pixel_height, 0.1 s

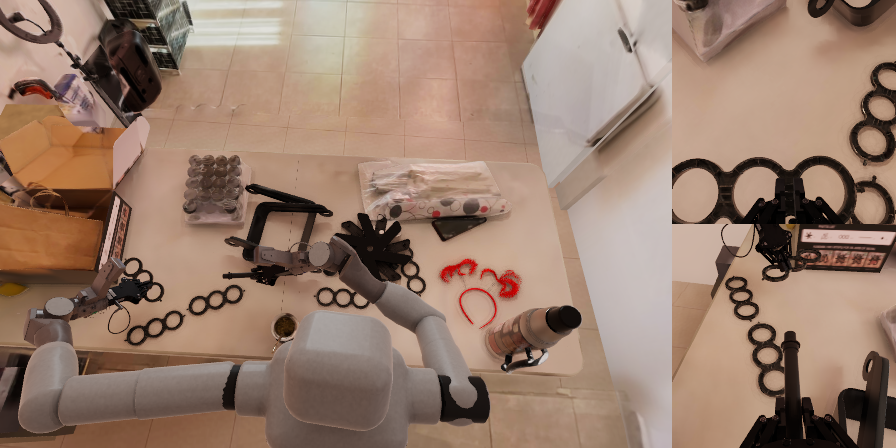R -245 1087 346, -85 53 -3, -6 -4 100, 15. L -584 1146 329, 47 73 50, 72 1 -70, 7. Camera 1242, 0 91 42, 100 0 0

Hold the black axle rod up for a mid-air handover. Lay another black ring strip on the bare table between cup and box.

R256273154501500499485 L148291046498494501493
